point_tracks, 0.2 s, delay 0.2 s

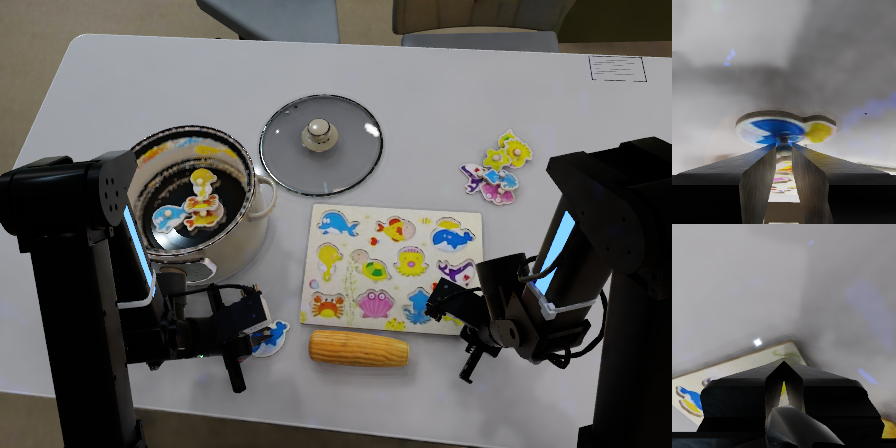R 220 159 836, -4 18 98, -53 83 -18, 0. L -114 176 856, 68 10 72, -34 -83 44, 11. Camera 850, -6 -46 -89
0: (504.4, 326.6, 0.718)
1: (480.3, 320.4, 0.838)
2: (474.1, 331.4, 0.834)
10: (199.1, 337.7, 0.769)
11: (261.7, 325.2, 0.863)
12: (267.1, 342.9, 0.849)

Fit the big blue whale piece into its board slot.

0: (506.7, 333.4, 0.718)
1: (483.3, 329.8, 0.837)
2: (477.2, 340.9, 0.833)
10: (197.5, 336.2, 0.764)
11: (261.6, 326.9, 0.855)
12: (265.2, 338.5, 0.846)
